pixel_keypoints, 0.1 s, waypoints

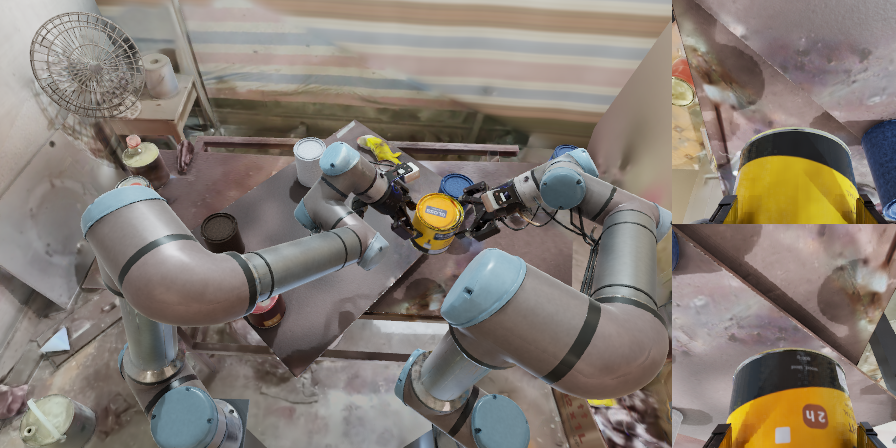R 299 -5 1011, -72 38 58, -2 83 -56, 85. L 207 -6 1013, 68 43 59, 2 -82 57, 82. Camera 1061, 3 -57 -82

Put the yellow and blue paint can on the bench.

R668473507620479504626524510 L561467506587478502591522508
